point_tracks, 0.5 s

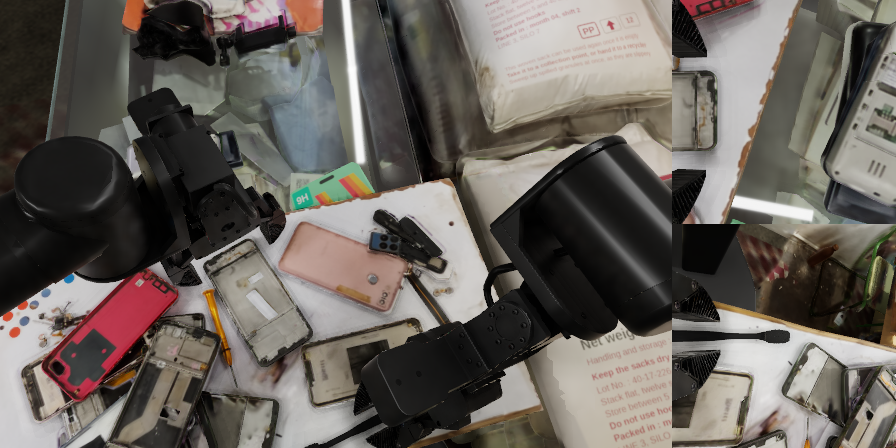R 42 214 561, -48 58 65, -43 -81 41, 25. L -133 42 659, -4 39 92, 84 -48 24, 95. Camera 621, 0 -45 -89
0: (442.0, 377.2, 0.483)
1: (383.7, 440.2, 0.552)
2: (364.9, 400.5, 0.570)
10: (216.1, 219.0, 0.549)
11: (271.4, 234.8, 0.673)
12: (191.9, 279.5, 0.645)

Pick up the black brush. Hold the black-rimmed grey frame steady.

0: (441.5, 378.8, 0.490)
1: (384.1, 439.9, 0.560)
2: (366.1, 402.2, 0.577)
10: (216.6, 222.7, 0.556)
11: (270.8, 237.8, 0.680)
12: (193.1, 282.1, 0.652)
